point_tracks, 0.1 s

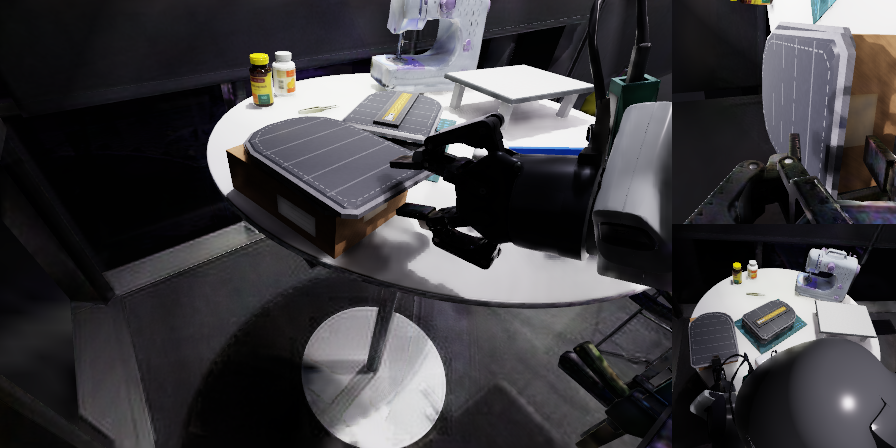R 74 -40 342, -69 -19 70, 20 88 43, 50. Camera 273, 4 -78 -63
0: (531.9, 202.5, 0.258)
1: (402.0, 154.4, 0.327)
2: (409.0, 216.1, 0.357)

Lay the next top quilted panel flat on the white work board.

0: (529.2, 201.5, 0.260)
1: (400.7, 153.8, 0.329)
2: (407.6, 215.2, 0.359)
